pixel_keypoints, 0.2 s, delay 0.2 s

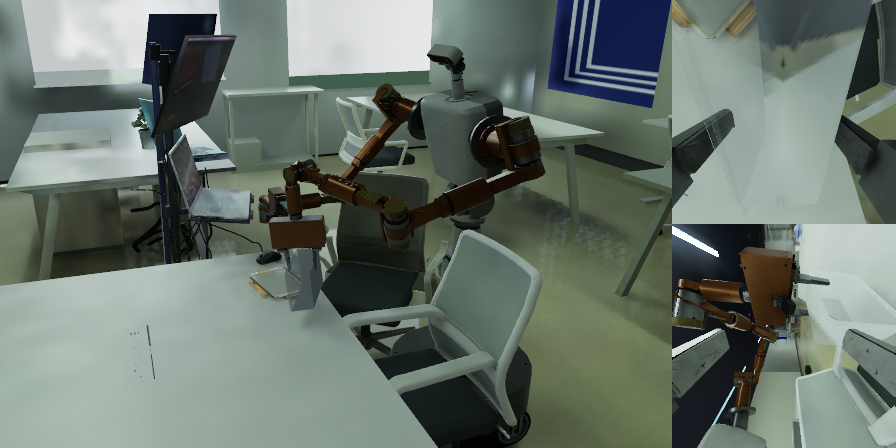R -154 -6 1929, 37 30 -88, 2 94 33, 84. L -100 124 1781, 10 93 35, 99 -5 -15, 70. Camera 896, 0 -94 -34

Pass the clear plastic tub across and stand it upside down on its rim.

R443482499453475499455520499 L463511487482563495455571482
